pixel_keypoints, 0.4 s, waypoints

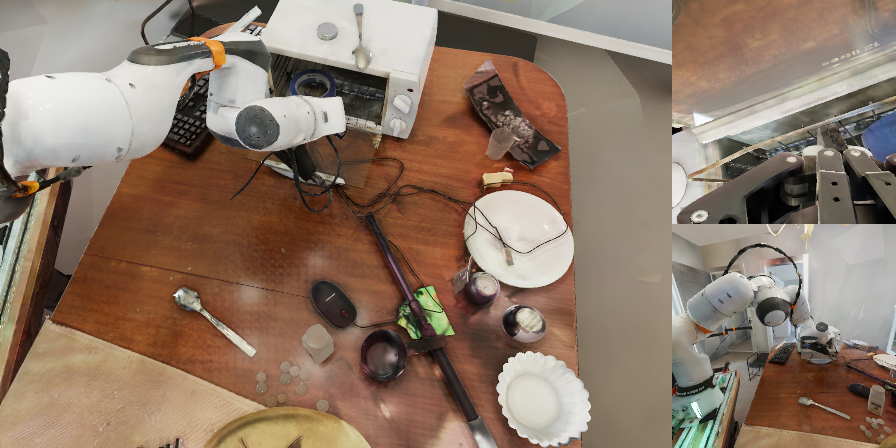R -1 -249 974, 36 -28 89, -74 -67 9, 0. Camera 836, 0 -45 -89

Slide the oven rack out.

R472366487499364488492356489
